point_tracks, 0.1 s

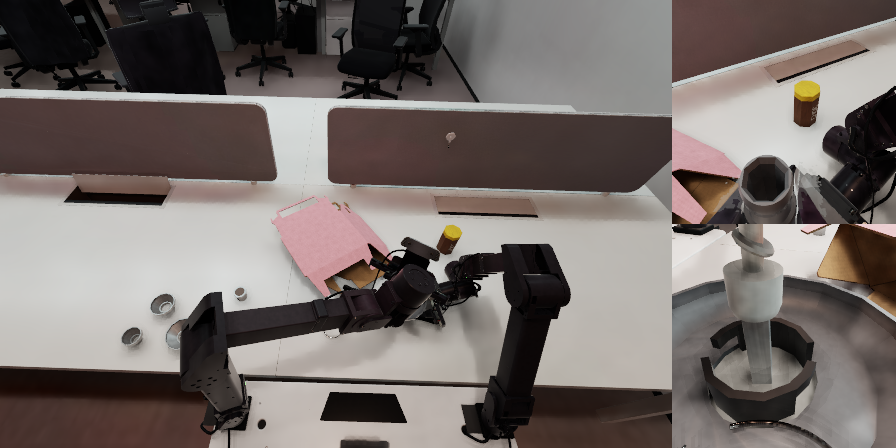R 200 227 850, -95 29 12, -15 -76 63, 73. L 183 89 679, 47 -37 80, 85 43 -30, 26. Camera 817, 2 -64 -77
0: (447.3, 292.3, 0.836)
1: (410.7, 318.9, 0.821)
2: (400.9, 288.6, 0.879)
10: (400.5, 292.1, 0.583)
11: (425.5, 267.7, 0.672)
12: (406.8, 258.3, 0.686)

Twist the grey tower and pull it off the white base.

0: (447.2, 292.5, 0.835)
1: (410.0, 317.1, 0.824)
2: (401.4, 291.2, 0.874)
10: (404.8, 279.6, 0.544)
11: (430.1, 253.6, 0.632)
12: (414.7, 246.3, 0.643)
